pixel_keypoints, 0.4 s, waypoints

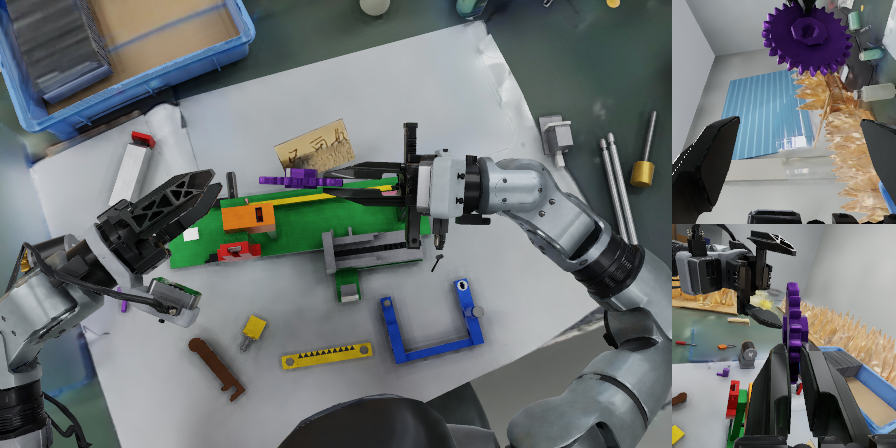R -1 -38 571, -100 -2 -8, 3 -100 -6, 7. L -115 -34 552, 79 -60 14, -12 7 99, 81. Camera 824, 0 -18 -98

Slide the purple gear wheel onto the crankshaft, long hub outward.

R625444500499454500499423500 L284538526411467523410472519
